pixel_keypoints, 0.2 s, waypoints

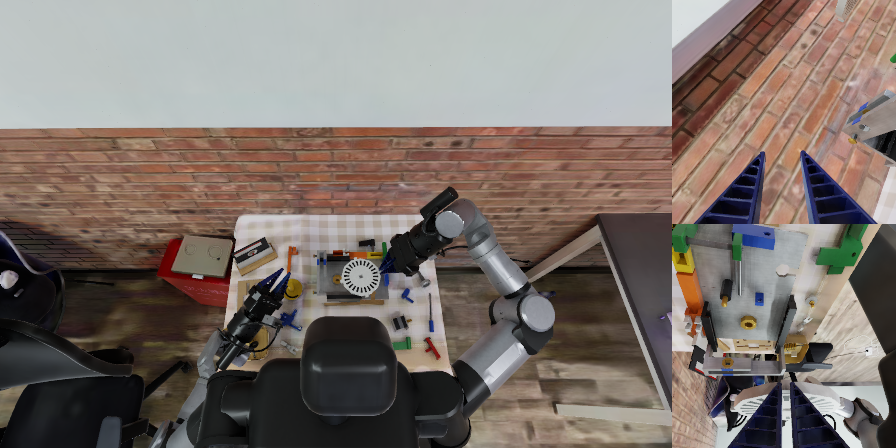R 135 137 995, -50 54 68, 24 84 -49, 9. L -155 149 1034, 63 -77 2, 55 47 69, 31. Camera 1296, 0 -45 -89

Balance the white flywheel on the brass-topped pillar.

R567544500540570497542579502 L424619500455578495446571501
